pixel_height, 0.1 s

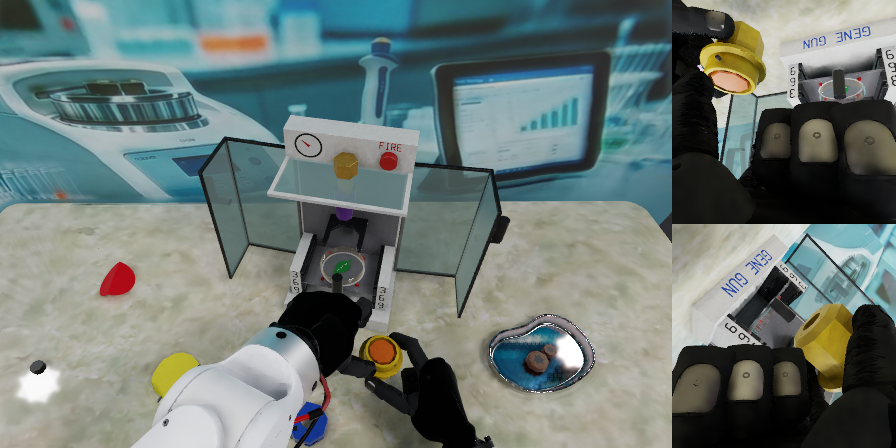R 72 601 292, -89 0 45, -45 0 -89, 43, tips -43 -95 214, -42 -161 211, -15 -109 143, -2 -110 132, 8 -111 124. L 27 523 281, 56 82 10, -11 -5 99, 48, tips -36 99 211, -36 167 210, -10 112 139, 3 112 130, 13 114 120. Camera 715, 0 72 70, 100 0 0

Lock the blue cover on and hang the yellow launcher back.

R383363114500500500483i499499500 L326362171501489492509t497497500i498502500l500500500
